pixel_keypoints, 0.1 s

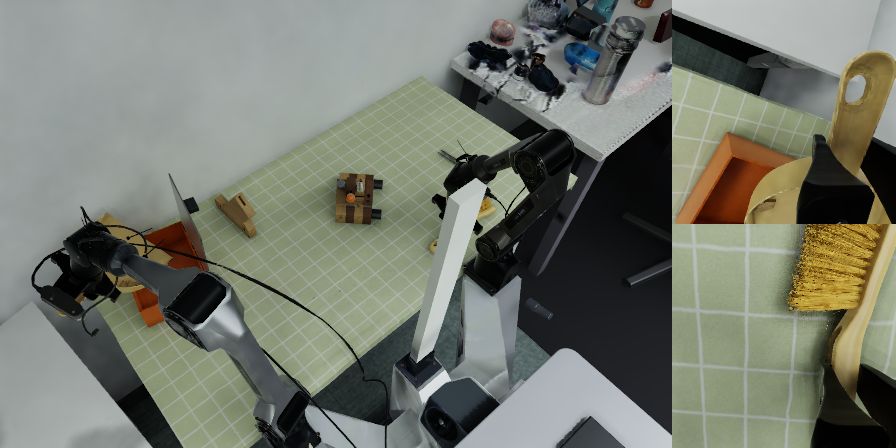R 305 11 1413, 12 50 86, 68 58 -44, 22. L -513 135 1124, -40 46 79, -81 -57 -8, 28. Camera 1147, 0 -61 -79

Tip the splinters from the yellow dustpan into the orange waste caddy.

R623471500615503498624513501 L257538488236563481250583481
